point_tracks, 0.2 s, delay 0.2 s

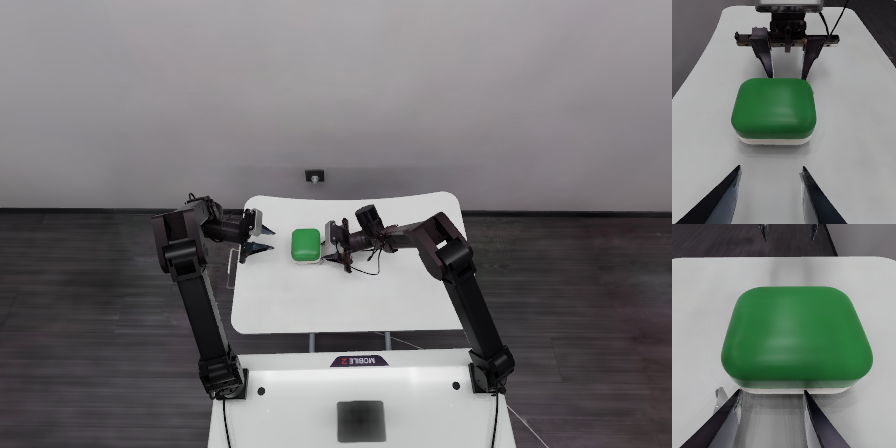R -34 82 1128, -86 27 43, -3 -87 50, 45. L -193 48 1087, 88 21 43, 3 87 -49, 45. Camera 1052, -1 -49 -87
0: (359.9, 241.0, 1.077)
1: (325.2, 260.6, 1.112)
2: (324.9, 241.6, 1.145)
10: (229.6, 232.3, 1.036)
11: (269.8, 250.4, 1.071)
12: (271.1, 230.7, 1.103)

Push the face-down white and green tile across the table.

0: (349.3, 242.4, 1.077)
1: (315.1, 261.6, 1.115)
2: (315.4, 242.8, 1.147)
10: (223.5, 235.0, 1.036)
11: (263.6, 253.3, 1.071)
12: (265.2, 234.1, 1.104)
